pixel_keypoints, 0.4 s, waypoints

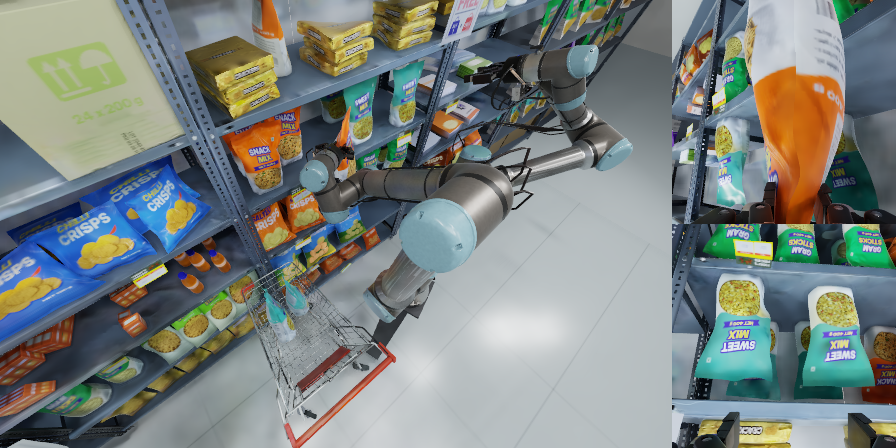R 471 -517 936, -60 -30 75, -75 54 -38, 79. L 14 -281 971, 24 -52 82, -97 -21 15, 31. Camera 844, 0 -59 -81

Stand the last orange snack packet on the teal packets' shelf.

R671272500643270502626286498 L476364558492352542497355545
